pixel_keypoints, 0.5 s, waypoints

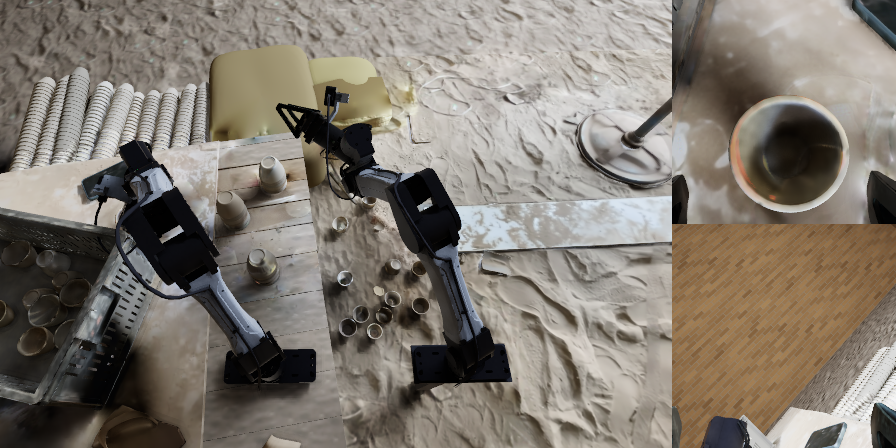R -110 -262 865, -83 -55 -8, 9 -29 95, 93. L -507 -26 949, -66 34 67, 4 -88 48, 89. Camera 892, -2 -47 -88

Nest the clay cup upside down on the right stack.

R496373500447329496457329504 L310463530300463524288515530
